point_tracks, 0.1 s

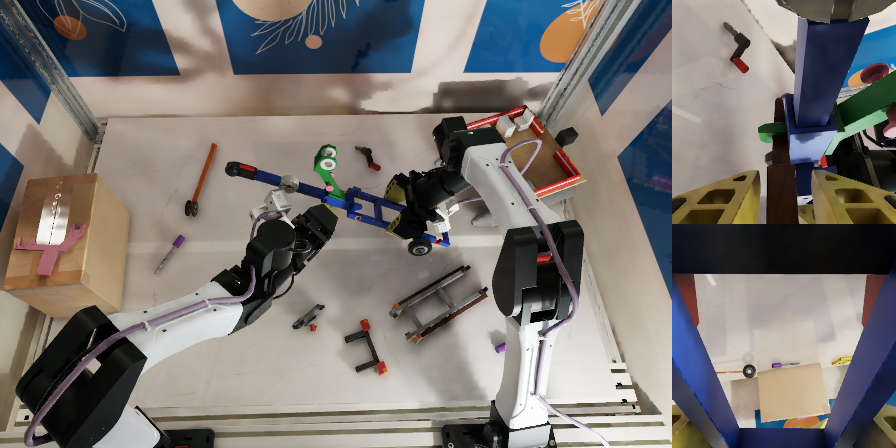R 106 -17 902, -69 44 57, 2 80 -60, 64. L -17 -16 843, 52 -56 64, 44 -47 -77, 25. Camera 905, 0 -48 -88
0: (439.7, 185.7, 0.834)
1: (387.7, 198.9, 0.927)
2: (391.6, 232.7, 0.877)
10: (288.4, 254.6, 0.766)
11: (332.2, 209.2, 0.825)
12: (321.9, 220.9, 0.860)

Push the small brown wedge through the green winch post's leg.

0: (440.5, 184.7, 0.835)
1: (389.7, 205.0, 0.918)
2: (391.1, 222.2, 0.893)
10: (281.7, 261.6, 0.756)
11: (326.9, 216.1, 0.817)
12: (316.5, 227.8, 0.851)
